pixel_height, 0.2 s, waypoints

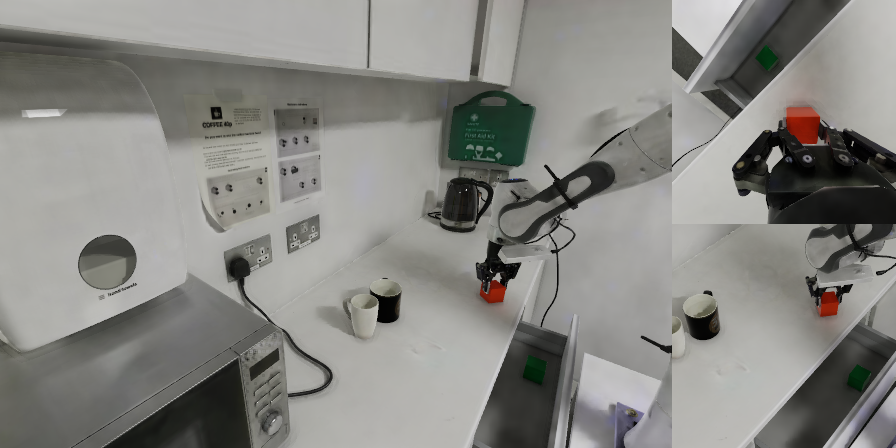R 480 548 865, 0 100 0, -98 0 -17, 51. Camera 585, 0 35 93, 100 1 0

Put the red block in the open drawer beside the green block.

R494282061500500500460
